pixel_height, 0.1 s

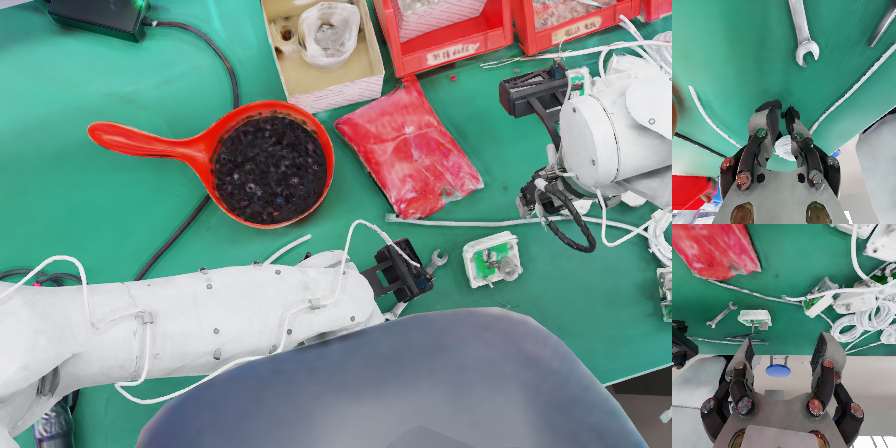R 251 905 204, 0 100 0, 95 0 30, 83. L -4 1017 64, 0 100 0, 48 1 -88, 5. Camera 1042, 0 98 19, 100 0 0

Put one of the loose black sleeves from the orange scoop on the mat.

R558197137500500500501 L333330016500500500495
